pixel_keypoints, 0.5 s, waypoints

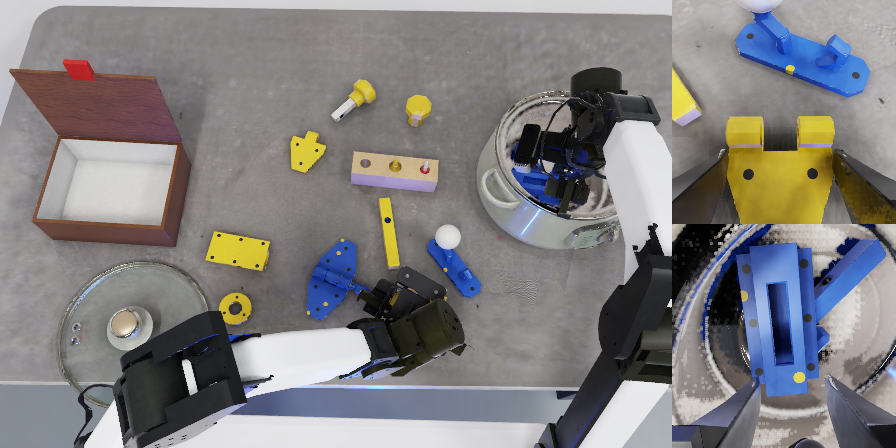R 362 -71 874, 16 22 96, 34 -93 15, 39. L 133 127 876, 33 -21 92, 86 48 -20, 63. Camera 882, 1 -41 -91

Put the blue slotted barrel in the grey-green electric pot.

R748394500723460500733406500 L567670515597629515573610506
